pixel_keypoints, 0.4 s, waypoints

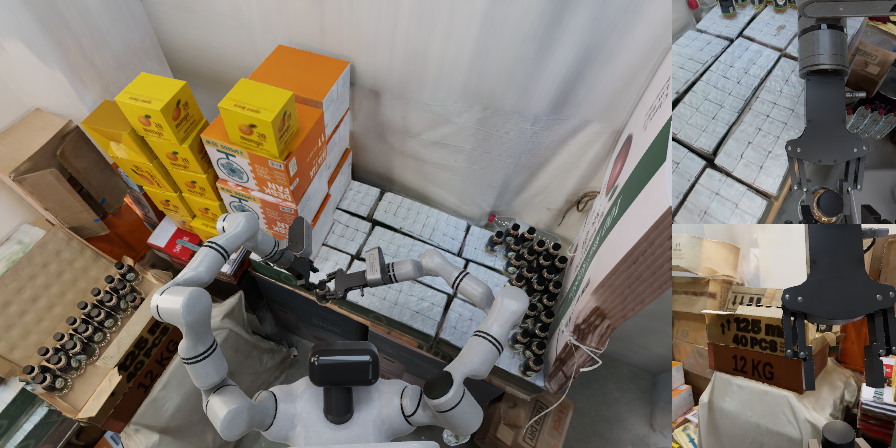R -32 183 1177, -91 25 34, -3 -84 54, 33. L -62 148 1125, 49 45 75, 3 85 -53, 46. Camera 1303, -2 -54 -84

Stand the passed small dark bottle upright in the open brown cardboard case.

R527582500489599508489590492 L462565529486606525486571528
